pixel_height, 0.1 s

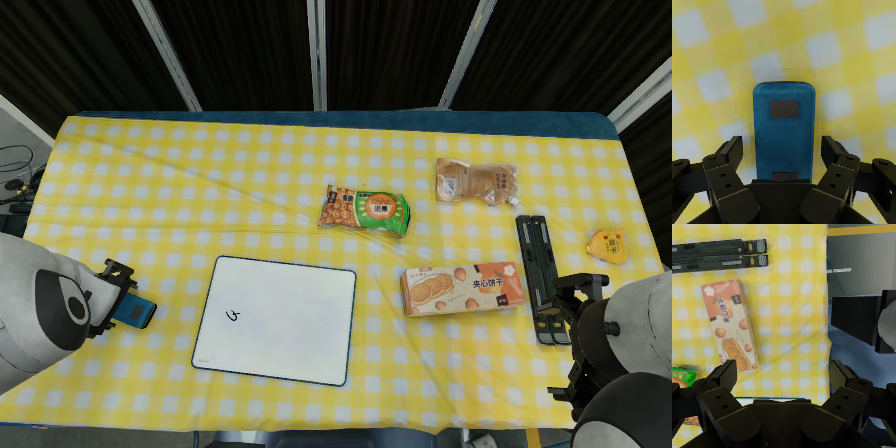R 261 459 18, 0 100 -3, -9 -2 -100, 85. L -424 730 113, 0 100 0, -35 0 -94, 72. Camera 761, 0 93 36, 100 0 0

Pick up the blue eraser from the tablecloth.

L121304026500500500460
